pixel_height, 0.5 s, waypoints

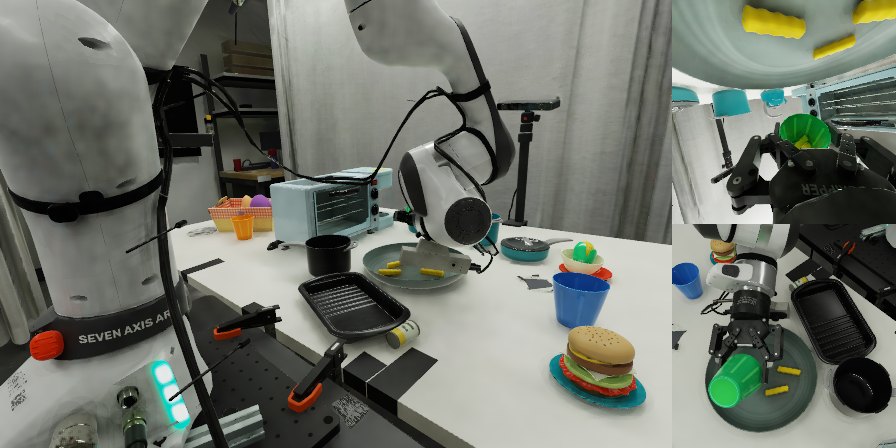R 195 213 794, 3 24 97, -98 -19 8, 79. Camera 337, -2 26 97, 100 6 0

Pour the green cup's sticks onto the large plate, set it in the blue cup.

R418223116496493493460
